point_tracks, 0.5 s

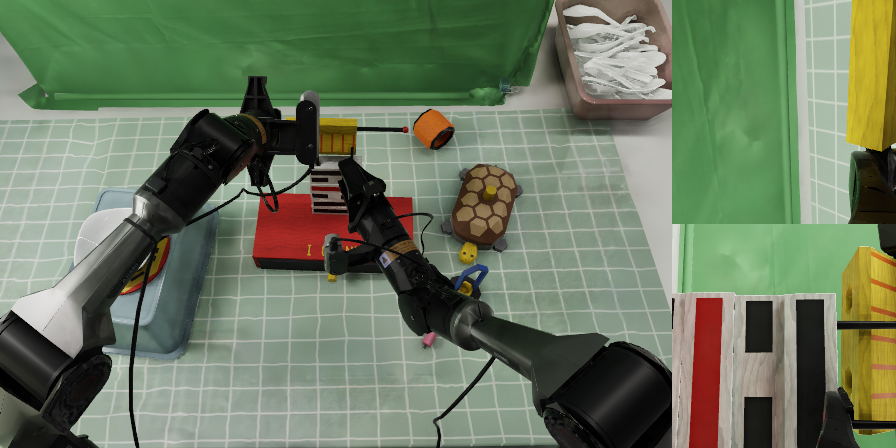R 17 -68 734, -45 -78 43, -3 -47 -88, 42. L -90 -142 735, 18 -27 95, -2 96 28, 6. Camera 848, -2 -45 -89
0: (388.3, 242.7, 0.683)
1: (347.8, 188.7, 0.761)
2: (347.5, 165.4, 0.706)
10: (246.7, 136.1, 0.622)
11: (275.0, 136.2, 0.739)
12: (274.8, 118.4, 0.732)

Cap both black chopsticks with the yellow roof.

0: (388.2, 242.9, 0.683)
1: (347.7, 189.0, 0.762)
2: (347.4, 165.5, 0.706)
10: (247.3, 137.1, 0.593)
11: (280.4, 132.8, 0.707)
12: (280.2, 118.5, 0.701)
